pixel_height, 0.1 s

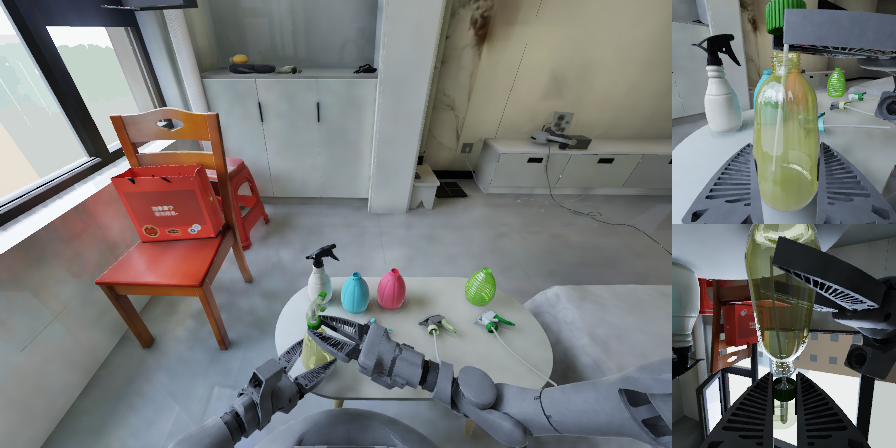R -47 560 371, -91 -6 40, -40 0 -92, 29. L -48 688 381, 62 26 74, 76 0 -65, 84. Base. Camera 735, 0 59 81, 100 1 0

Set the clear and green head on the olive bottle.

R318326172500500499471 L319352047500500500460 B500500500
